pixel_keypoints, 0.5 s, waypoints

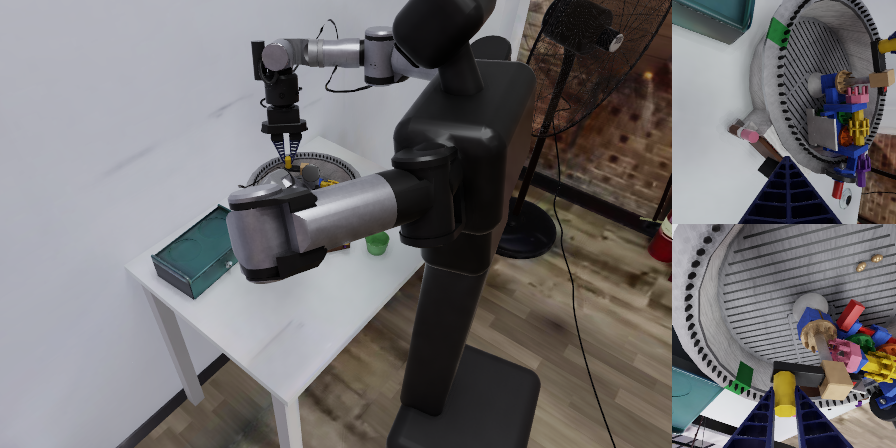R -134 -177 1413, 2 87 49, 99 -6 8, 18. L -94 -18 1257, -10 10 99, 33 -94 12, 0. Camera 1044, 1 -72 -70

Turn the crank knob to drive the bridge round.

R451339506451402506458401505 L463480500
